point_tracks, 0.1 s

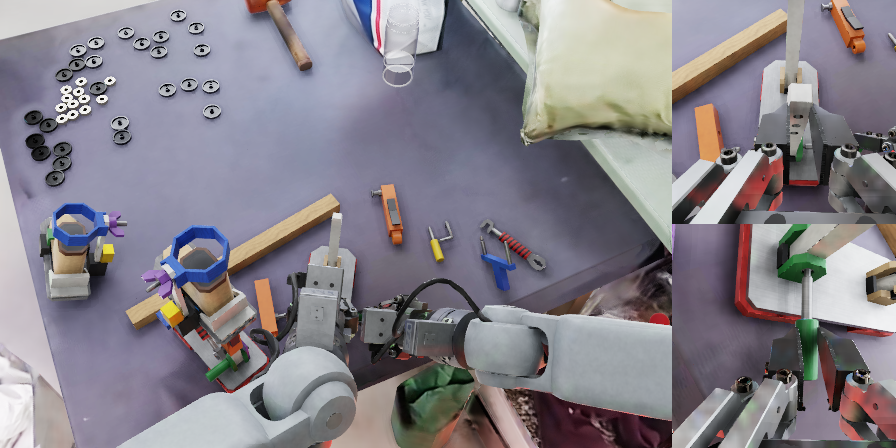R 40 147 1094, -56 -1 83, 11 -99 6, 14. L -11 93 1003, 7 -30 95, 99 10 -4, 15. Camera 1030, 0 -55 -84
0: (411.1, 328.3, 0.994)
1: (360.4, 328.7, 1.093)
2: (362.7, 307.2, 1.095)
10: (321.4, 325.3, 0.889)
11: (340.7, 290.2, 1.002)
12: (316.6, 287.7, 1.003)

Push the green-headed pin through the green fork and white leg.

0: (404.5, 329.3, 0.987)
1: (352.4, 325.2, 1.084)
2: (353.7, 312.3, 1.085)
10: (325.4, 327.4, 0.887)
11: (341.3, 292.2, 1.001)
12: (327.4, 290.6, 1.002)
